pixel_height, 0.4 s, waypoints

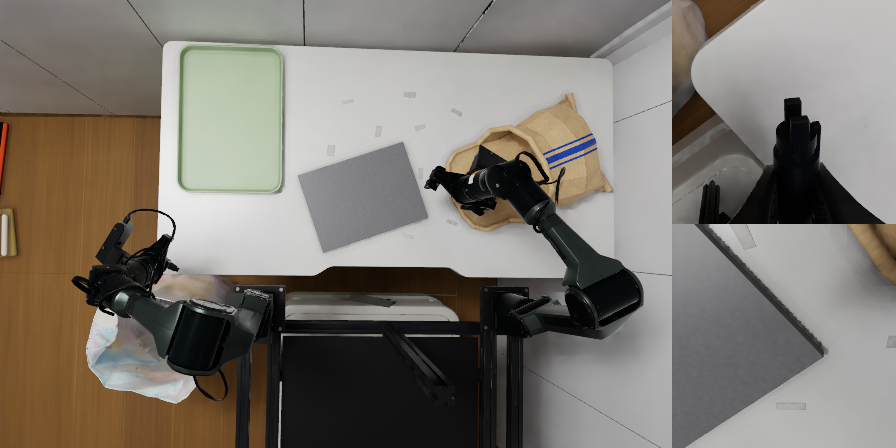R 320 992 108, -22 98 -3, 88 18 -44, 99. L -334 1004 -51, 9 99 12, 54 -15 82, 13. Camera 1116, 6 100 4, 100 -6 0

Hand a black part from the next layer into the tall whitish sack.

R484192084525477468501 L130327089476467520487
